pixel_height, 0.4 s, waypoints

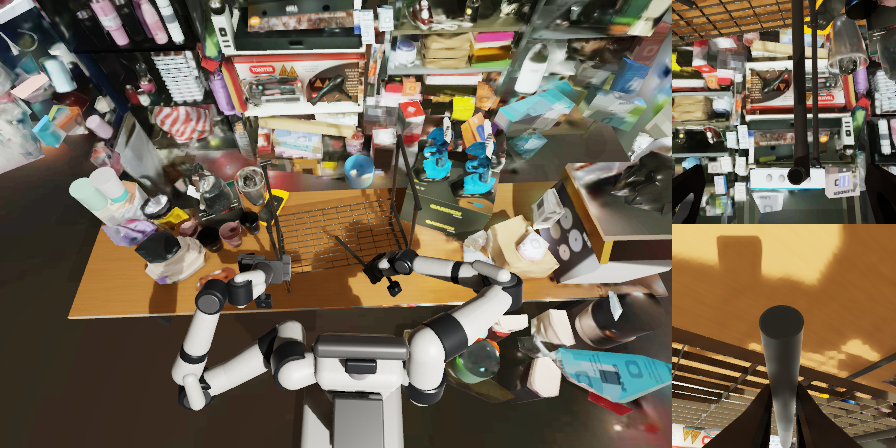R 93 1209 515, -31 88 35, -76 0 -65, 13. L -209 912 428, 2 64 77, -100 -1 4, 89. Camera 1389, -2 86 50, 100 2 0

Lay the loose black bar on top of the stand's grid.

R361255175499500500487
